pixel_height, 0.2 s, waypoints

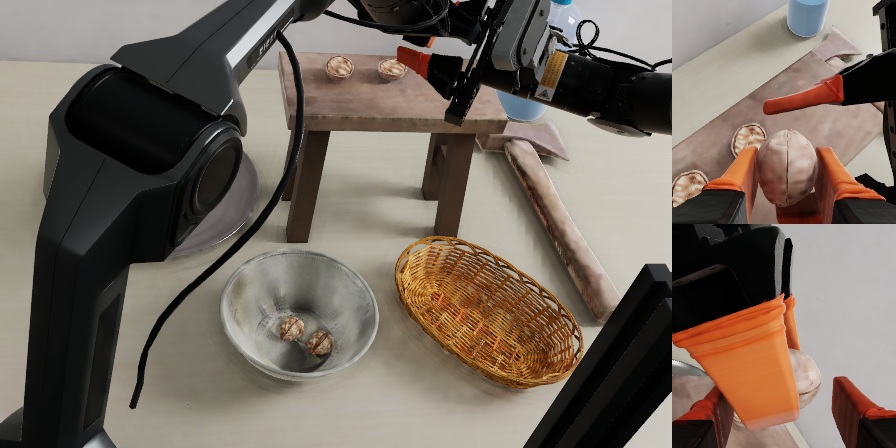R 151 419 705, -92 2 40, 35 -46 82, 56. L 141 406 697, 41 70 59, 84 -3 -54, 31. Camera 704, 10 71 70, 99 -14 0

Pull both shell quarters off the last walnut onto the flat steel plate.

R420033286501500500480 L414026298501500500494
